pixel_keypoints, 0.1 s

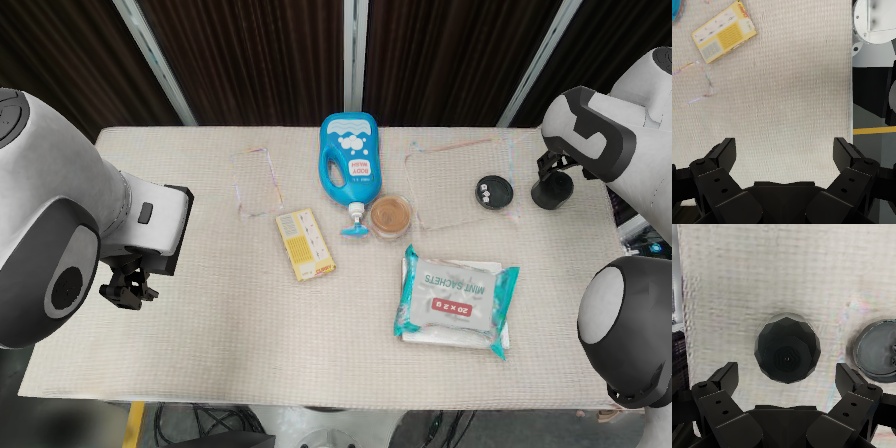R 471 -103 918, 0 37 93, -100 7 -3, 85. L -238 49 598, 0 35 94, -13 93 -35, 85. Camera 897, 0 -38 -93

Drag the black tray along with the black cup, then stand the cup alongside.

R772362443764412450710417450
